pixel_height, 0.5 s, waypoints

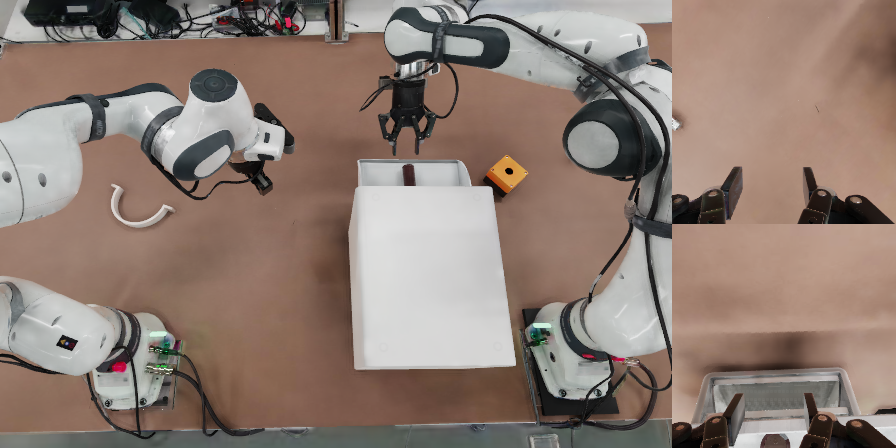R 162 878 536, 3 78 -62, 100 -1 4, 50. L -203 831 426, -1 100 6, 63 6 -77, 50. Camera 1038, -2 93 36, 100 2 0

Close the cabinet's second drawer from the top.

R407166162496501500501 L223187194498525497499
